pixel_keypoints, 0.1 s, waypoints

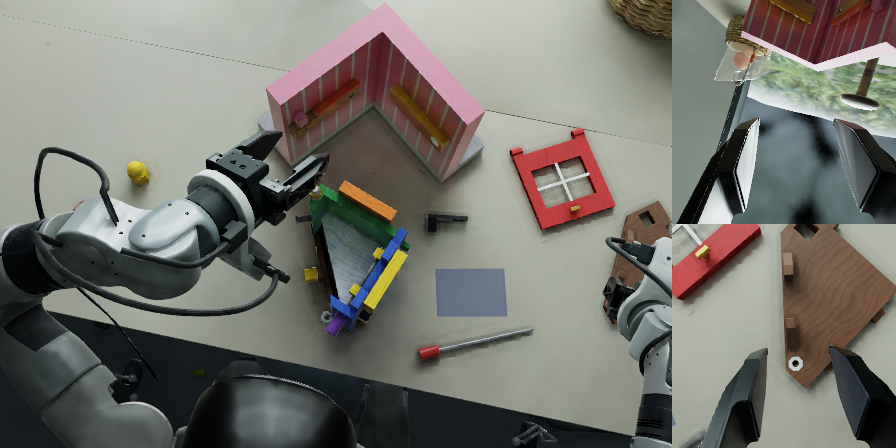R 362 83 891, 18 -24 95, 93 34 -9, 41. L -36 -67 660, 57 -52 64, -82 -40 41, 50. Camera 936, 0 -25 -97

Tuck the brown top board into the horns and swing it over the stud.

R811647519763581517812608517 L372491499429372502493414498
